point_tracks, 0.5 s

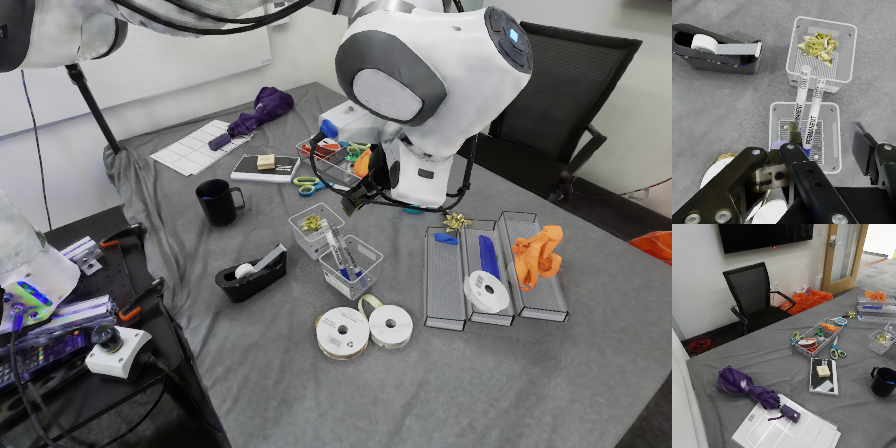R 39 -37 612, -35 37 86, 70 -50 50, 41. Camera 624, -5 -74 -68
0: (391.9, 167.4, 0.509)
1: (346.1, 211.3, 0.597)
2: (369.9, 194.6, 0.628)

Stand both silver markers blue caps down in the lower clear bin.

done
